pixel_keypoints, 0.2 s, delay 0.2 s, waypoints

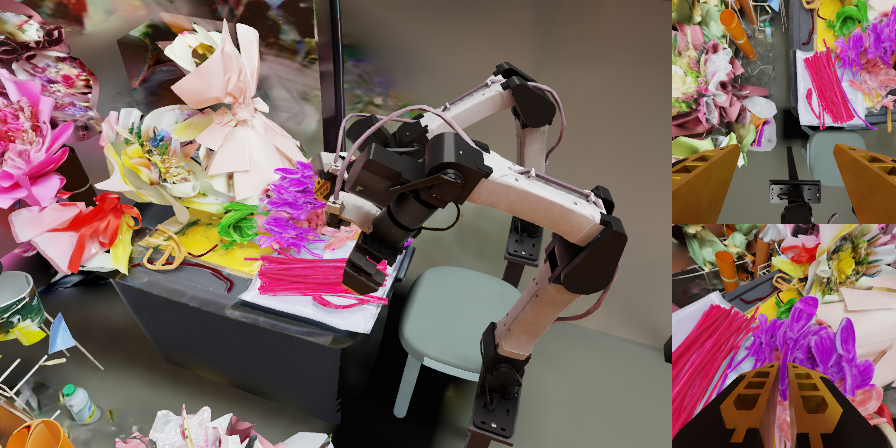R -38 -71 1187, -82 42 39, -23 -87 44, 6. L 42 58 840, -42 53 74, 34 -66 67, 94. Camera 931, -1 -73 -68

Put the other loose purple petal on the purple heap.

R524422508481463509479453506 L563494500
